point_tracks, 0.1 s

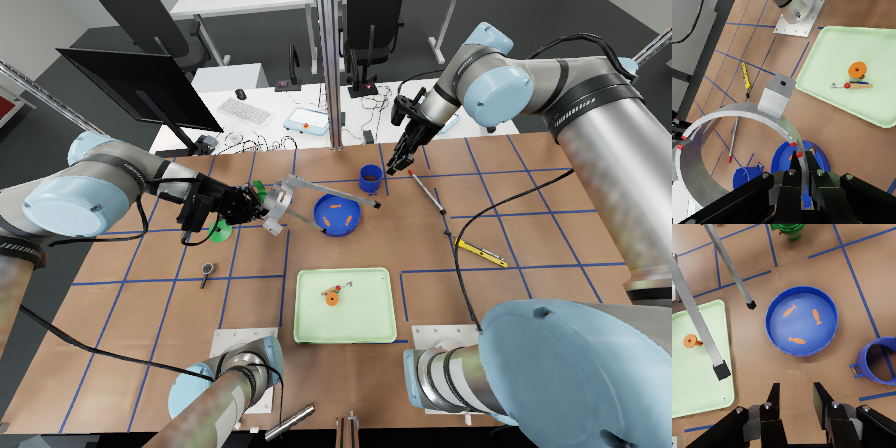R 172 -175 590, -35 50 79, 18 -79 58, 33. L -186 -23 511, 74 32 60, -61 69 39, 7. Camera 813, -5 -41 -91
0: (417.2, 134.7, 0.495)
1: (390.7, 173.6, 0.574)
2: (390.9, 163.1, 0.605)
10: (218.4, 197.8, 0.439)
11: (265.1, 218.9, 0.516)
12: (269.7, 212.1, 0.505)

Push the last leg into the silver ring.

0: (430.1, 139.7, 0.581)
1: (406.1, 172.7, 0.664)
2: (407.6, 164.1, 0.694)
10: (217.3, 204.8, 0.417)
11: (267.3, 224.5, 0.492)
12: (270.3, 217.5, 0.491)
